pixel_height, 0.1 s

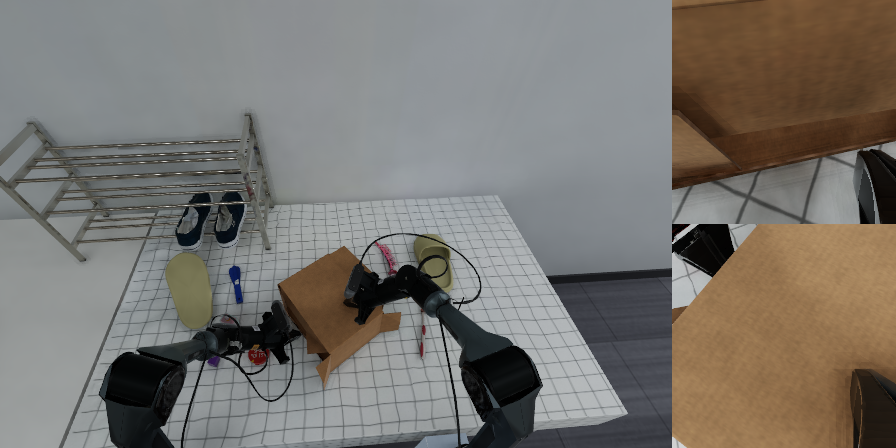R 42 780 426, -61 77 18, 32 3 95, 0. L -103 876 376, 66 68 33, 45 0 -89, 0. Camera 926, 1 74 67, 100 -1 0

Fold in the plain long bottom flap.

R350303135500503498500 L299333055500500499500
